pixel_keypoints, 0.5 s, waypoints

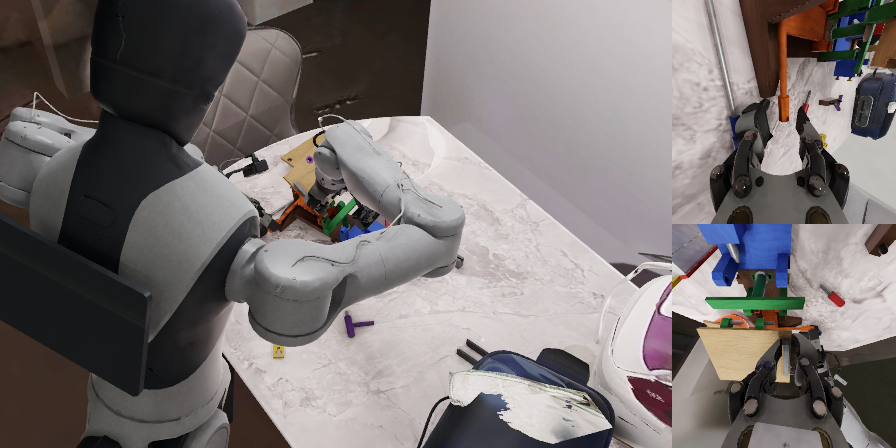R -36 -40 1801, -19 41 89, -62 66 -43, 11. L -149 6 1881, 75 54 37, 50 -11 -86, 33. Camera 1398, 0 -69 -72

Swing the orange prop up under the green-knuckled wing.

R494434500486468499481477501 L393462501439504502432508499
